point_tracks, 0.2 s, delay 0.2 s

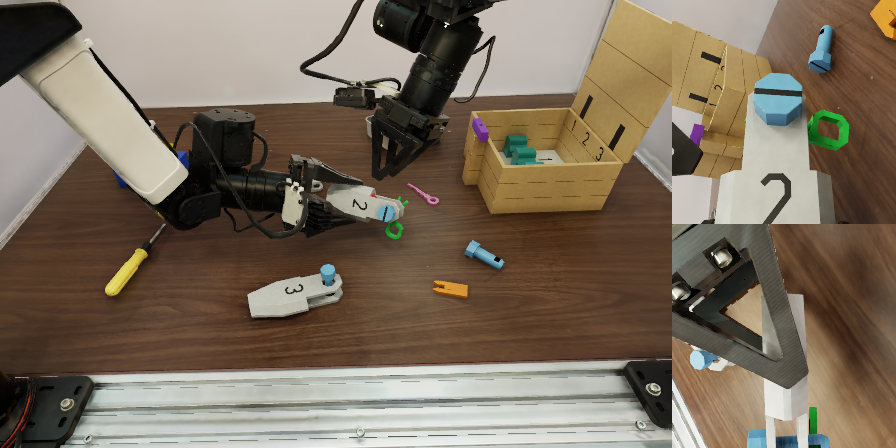R 69 -74 566, -38 81 44, 48 -23 85, 39. L 19 -33 600, 97 10 20, -15 95 28, 49. Camera 454, -3 -75 -66
0: (431.0, 82.2, 0.513)
1: (379.1, 171.1, 0.541)
2: (395.8, 166.0, 0.591)
10: (264.1, 190.7, 0.576)
11: (345.5, 223.6, 0.610)
12: (353.5, 176.6, 0.591)

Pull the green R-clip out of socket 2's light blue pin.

0: (401.9, 103.7, 0.498)
1: (338.7, 169.3, 0.571)
2: (369.0, 159.9, 0.608)
10: (208.3, 200.4, 0.593)
11: (288.4, 227.1, 0.632)
12: (290.6, 211.3, 0.640)
